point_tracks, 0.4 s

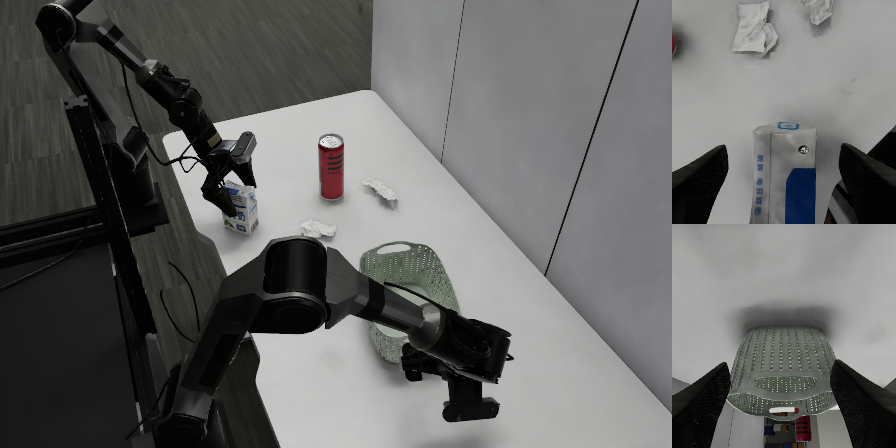R 158 209 983, -9 25 97, -99 12 -12, 79. L -195 -53 1305, 40 77 50, -34 63 -70, 86. Camera 912, 0 -74 -67
0: (459.0, 355.8, 0.867)
1: (468.5, 354.5, 0.989)
2: (406.9, 364.0, 0.977)
10: (212.3, 149.9, 1.245)
11: (229.5, 214.1, 1.268)
12: (252.4, 183.1, 1.342)

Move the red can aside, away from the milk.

0: (459.0, 355.8, 0.867)
1: (468.6, 354.5, 0.989)
2: (406.8, 364.1, 0.977)
10: (205.1, 137.4, 1.228)
11: (222.5, 202.8, 1.251)
12: (246.2, 172.1, 1.325)
